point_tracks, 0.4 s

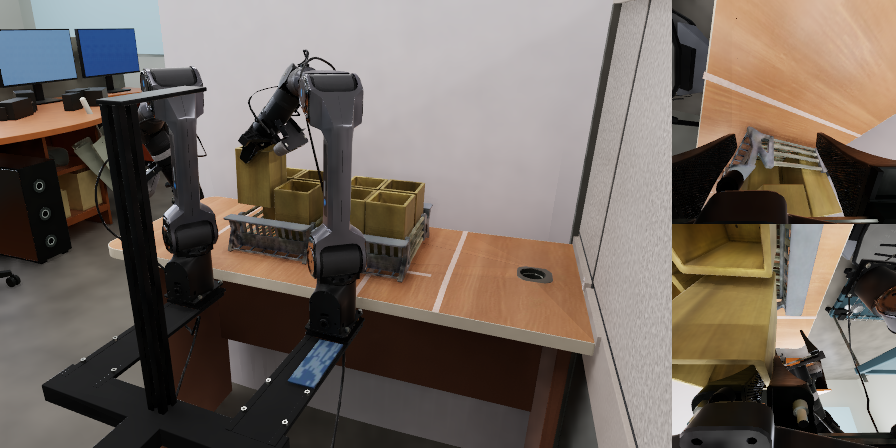R -205 -157 1196, -56 67 49, -36 33 -87, 7. L -341 -47 1259, 36 79 50, -17 -47 86, 99. Camera 515, 0 -93 -36
0: (273.7, 117.0, 1.138)
1: (250.6, 155.4, 1.208)
2: (244.6, 157.9, 1.184)
10: (170.9, 163.5, 1.199)
11: (198.0, 194.6, 1.311)
12: (195.1, 216.1, 1.207)

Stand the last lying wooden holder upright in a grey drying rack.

0: (275.9, 120.9, 1.140)
1: (252.3, 159.6, 1.208)
2: (248.0, 161.5, 1.190)
